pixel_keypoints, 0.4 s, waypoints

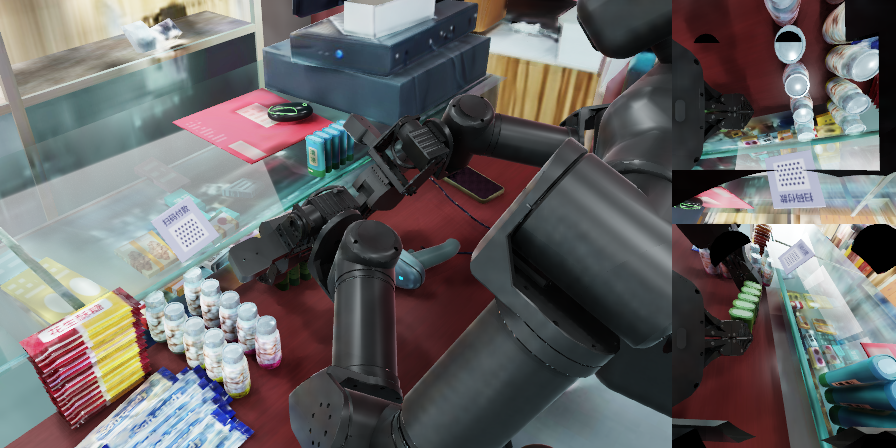R -11 40 1107, -60 69 41, 57 0 82, 0. L -120 83 1038, -34 41 84, -49 -84 21, 0. Camera 694, 0 -82 -57

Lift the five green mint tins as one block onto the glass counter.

R530465495486535495492534496 L454530505432563504437578504
